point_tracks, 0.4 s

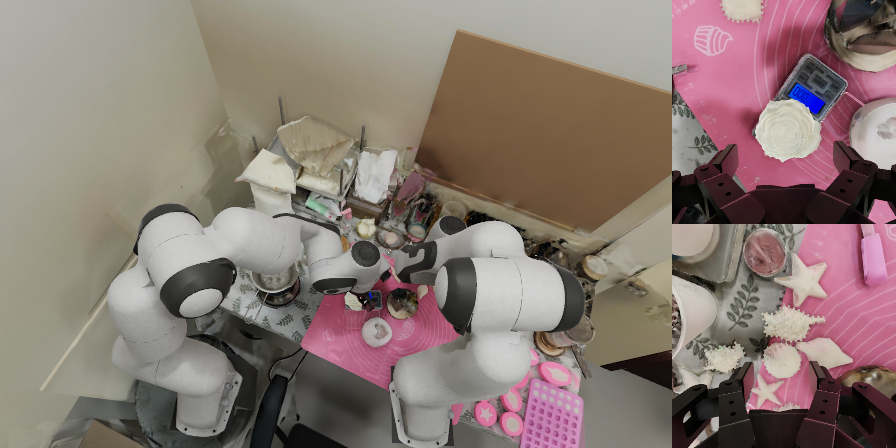R 287 156 1272, -2 46 89, -11 88 -46, 50. L 59 218 1204, -3 46 89, 60 72 -35, 85. Camera 1244, 2 -46 -89
0: (433.0, 257.6, 1.166)
1: (424.1, 262.0, 1.288)
2: (424.0, 282.0, 1.256)
10: (358.4, 282.1, 1.098)
11: (365.9, 308.3, 1.186)
12: (344.9, 281.6, 1.223)

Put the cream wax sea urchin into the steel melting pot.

0: (433.0, 257.6, 1.166)
1: (424.1, 261.9, 1.288)
2: (424.0, 282.0, 1.256)
10: (359.3, 282.6, 1.101)
11: (367.0, 308.8, 1.188)
12: (346.0, 282.3, 1.226)
